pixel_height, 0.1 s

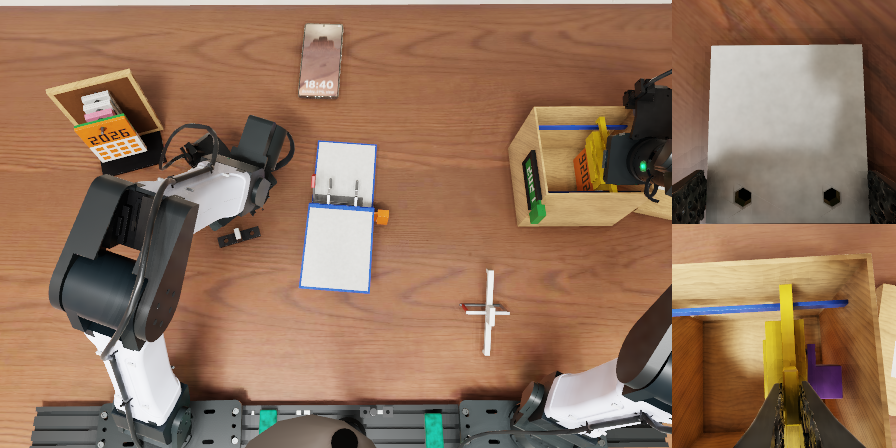R 414 751 381, 0 84 54, 100 0 0, 8. L -183 867 370, -34 87 37, 74 0 67, 79. Camera 883, 0 94 34, 100 0 0

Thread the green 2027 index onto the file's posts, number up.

R612153131500500500517 L228183031503500499459
